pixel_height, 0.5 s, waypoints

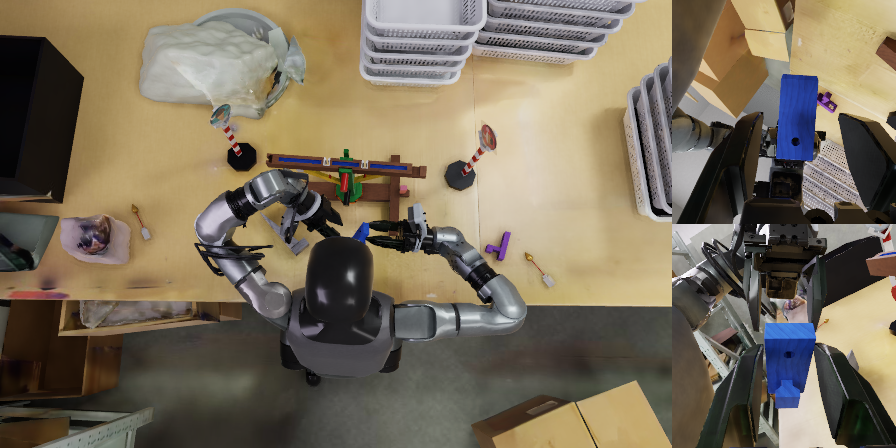R 74 1096 223, -99 -13 10, 2 47 88, 30. L 7 1093 226, 63 68 -38, -1 50 87, 46. Camera 1340, 0 98 22, 100 0 0

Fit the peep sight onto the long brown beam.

R371233245500500500470 L312214264472473470501
